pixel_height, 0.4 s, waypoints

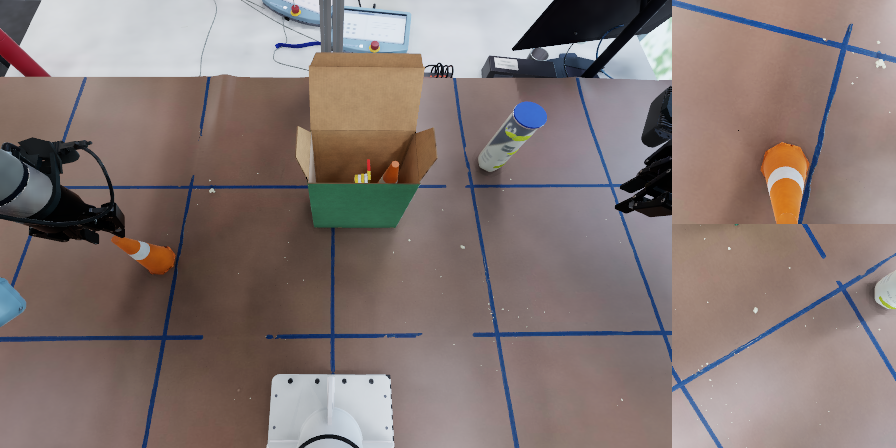R 496 476 229, 0 100 0, 50 0 87, 40. L -443 587 197, 0 100 0, 97 0 25, 46. Camera 796, 1 94 35, 100 -1 0

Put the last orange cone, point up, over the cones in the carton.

R628197320500500500499 L118240173500500500499
